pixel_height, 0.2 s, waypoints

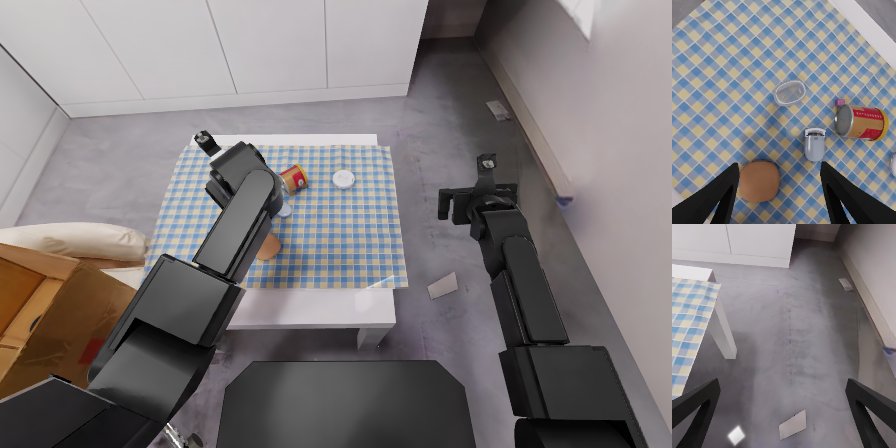R 285 527 387, 7 54 84, 99 -14 0, 99. L -191 499 365, -25 89 39, 71 -10 69, 64. Base. Camera 647, 0 87 50, 100 0 0

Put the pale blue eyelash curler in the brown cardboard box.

R467192120500500500501 L262191127491499499501 B500500500
